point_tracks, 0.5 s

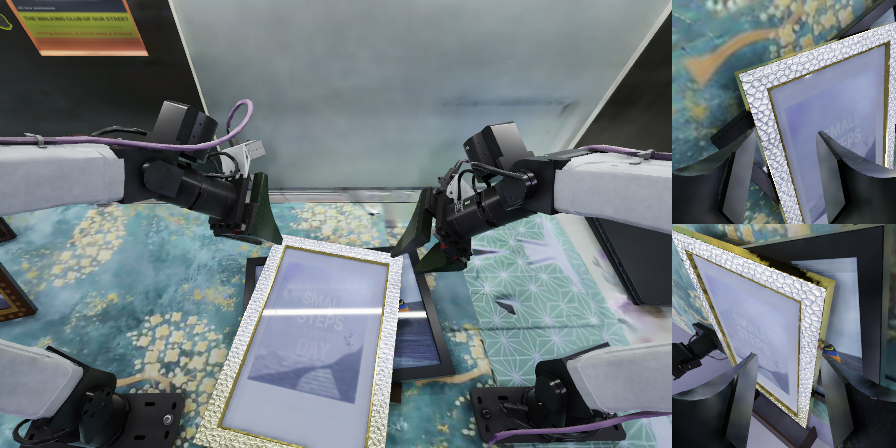R 121 55 542, -62 35 70, 74 56 38, 51. L -120 22 562, 62 25 75, 77 -3 -63, 50. Camera 548, 1 -63 -78
0: (475.7, 233.4, 0.458)
1: (394.7, 246.1, 0.529)
2: (422.9, 268.3, 0.556)
10: (201.7, 218.3, 0.473)
11: (279.9, 236.6, 0.540)
12: (253.6, 236.6, 0.584)

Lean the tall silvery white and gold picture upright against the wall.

0: (476.3, 231.2, 0.461)
1: (395.7, 242.9, 0.533)
2: (423.0, 264.3, 0.560)
10: (199.0, 219.0, 0.476)
11: (275.9, 237.1, 0.547)
12: (249.3, 236.2, 0.589)
